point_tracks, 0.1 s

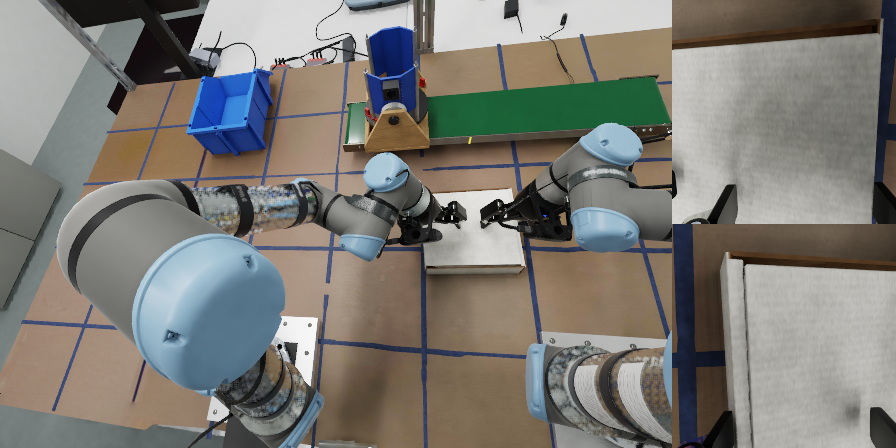R 389 8 819, -15 40 90, -99 -11 -12, 88. L 259 13 850, 56 37 75, -83 19 53, 88. Camera 859, -22 -41 -89
0: (532.9, 204.7, 0.710)
1: (519.9, 229.8, 0.825)
2: (478.0, 224.9, 0.812)
10: (422.8, 210.0, 0.761)
11: (419.8, 233.1, 0.878)
12: (462.8, 225.1, 0.822)

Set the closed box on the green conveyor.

0: (533.2, 203.3, 0.704)
1: (519.7, 228.8, 0.819)
2: (477.6, 223.8, 0.805)
10: (424.2, 208.8, 0.753)
11: (421.5, 232.2, 0.870)
12: (464.9, 224.1, 0.813)
